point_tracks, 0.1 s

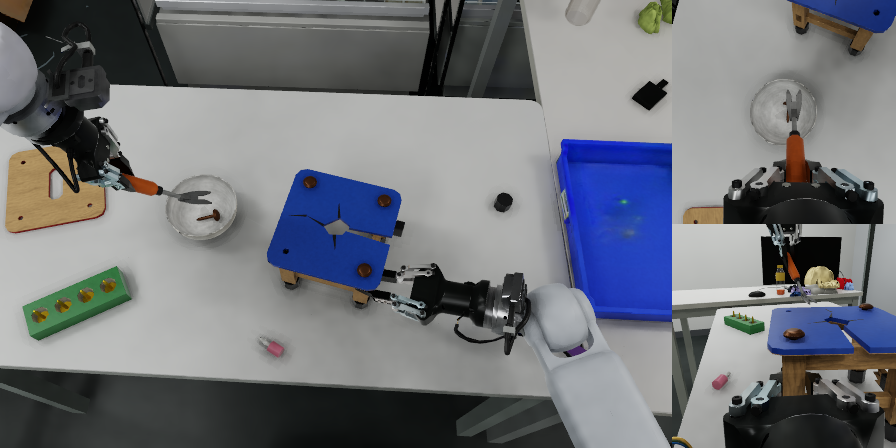R 44 92 861, -93 -13 33, 27 -86 44, 24. L -306 -62 816, 15 36 92, 16 91 -38, 21. Camera 896, 0 -45 -89
0: (440.0, 295.9, 0.821)
1: (360.3, 295.6, 0.852)
2: (367.4, 270.2, 0.871)
10: (84.4, 142.5, 0.705)
11: (130.4, 194.5, 0.808)
12: (130.1, 170.3, 0.823)

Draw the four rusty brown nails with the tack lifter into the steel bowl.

0: (440.0, 295.9, 0.821)
1: (362.3, 288.5, 0.857)
2: (365.5, 277.0, 0.866)
10: (93.5, 153.2, 0.689)
11: (143.5, 196.6, 0.796)
12: (142.7, 184.4, 0.803)
